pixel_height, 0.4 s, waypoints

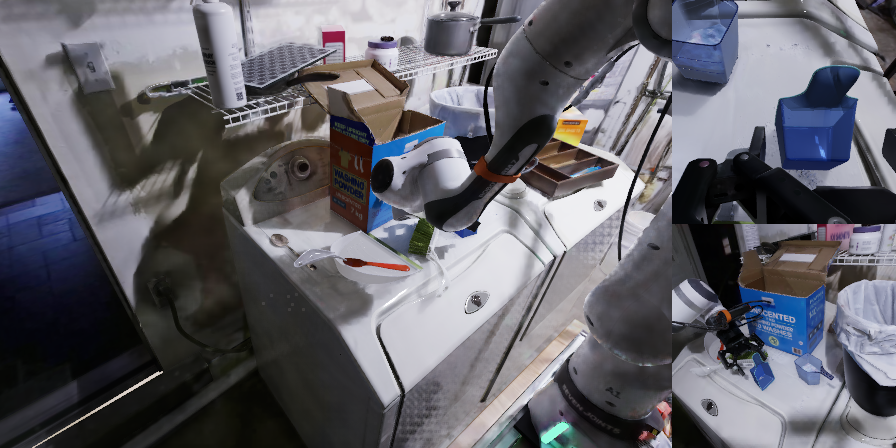R 333 508 731, 72 56 42, 52 -3 -85, 87. Camera 567, 0 59 81, 100 -1 0

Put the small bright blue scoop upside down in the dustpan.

R465219051503500500499
